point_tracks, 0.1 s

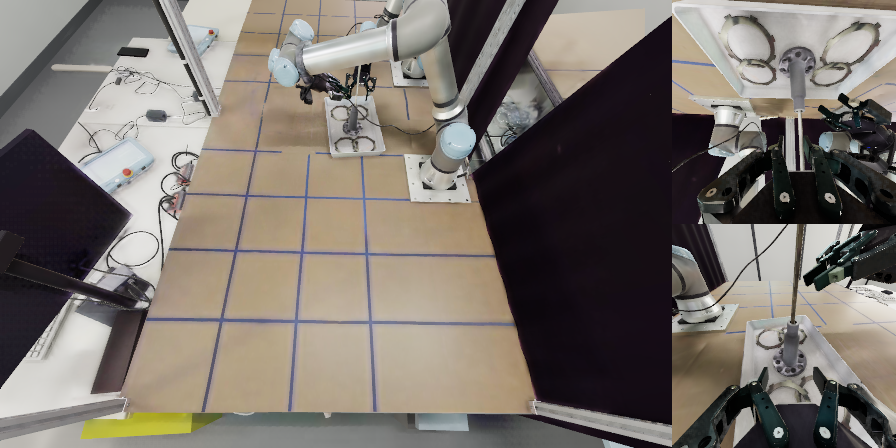R 103 -583 1233, -15 99 8, -99 -15 1, 72. L 46 -532 1087, 84 12 53, -16 -87 46, 34. Camera 914, 3 -47 -88
0: (362.1, 71.6, 1.223)
1: (368.0, 99.8, 1.232)
2: (348.3, 97.0, 1.233)
10: (321.7, 82.4, 1.024)
11: (346.1, 89.8, 1.100)
12: (348.5, 98.4, 1.075)

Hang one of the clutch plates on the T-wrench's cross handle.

0: (361.7, 70.3, 1.220)
1: (367.3, 99.0, 1.243)
2: (350.1, 96.9, 1.238)
10: (320.9, 88.9, 1.035)
11: (345.1, 95.8, 1.111)
12: (347.4, 104.4, 1.086)
